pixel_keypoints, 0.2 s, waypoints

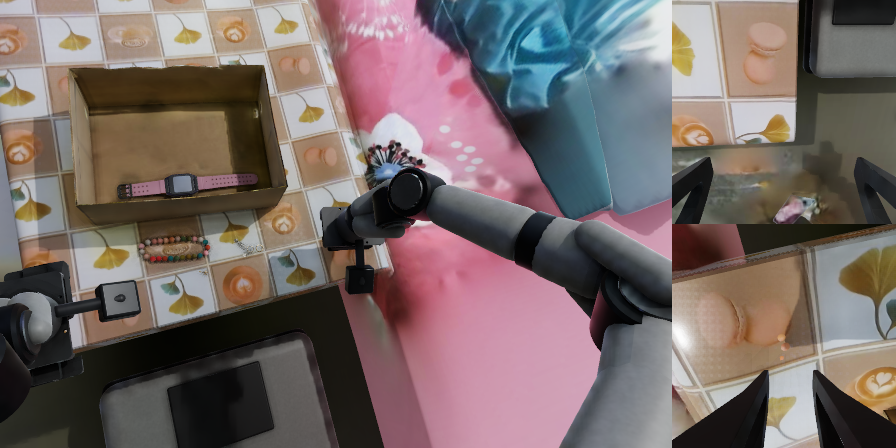R 3 25 800, -28 25 93, -96 3 -29, 28. L -359 135 577, -25 31 92, 28 93 -23, 90. Camera 798, 27 -26 -93

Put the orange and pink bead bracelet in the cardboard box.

R524500514514524511492526514 L189639500232715501221596499
